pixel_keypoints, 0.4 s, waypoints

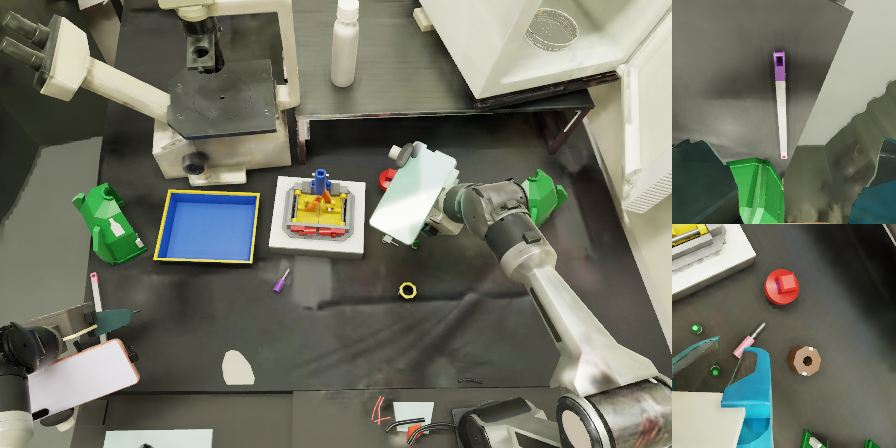R 154 -28 848, -15 -8 98, 56 -83 2, 22. L -419 176 766, -18 13 97, -94 26 -21, 24. Camera 846, 5 -45 -89

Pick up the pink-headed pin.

R603495579571495565587487571 L228673508245666508269655506
